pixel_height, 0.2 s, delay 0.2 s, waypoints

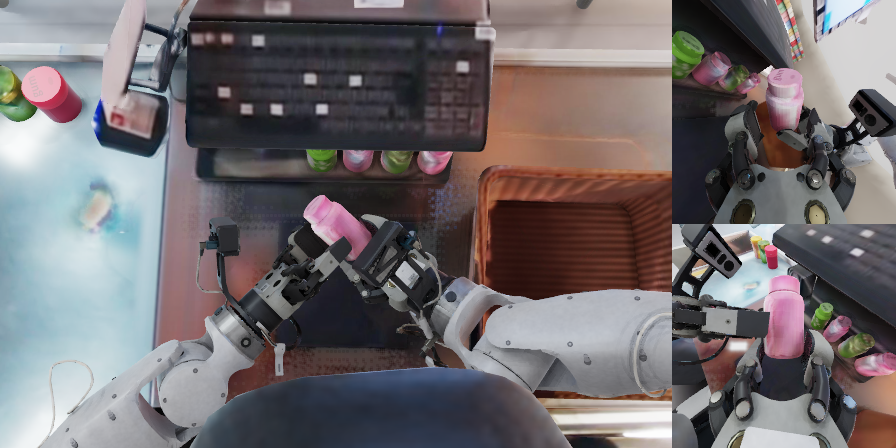R 20 764 169, -74 34 58, 61 0 79, 52. L -5 750 167, 70 -2 71, 33 -87 -36, 64. Camera 958, 0 97 24, 100 0 0

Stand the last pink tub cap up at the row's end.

R351241194499500499482 L344230210501499500469
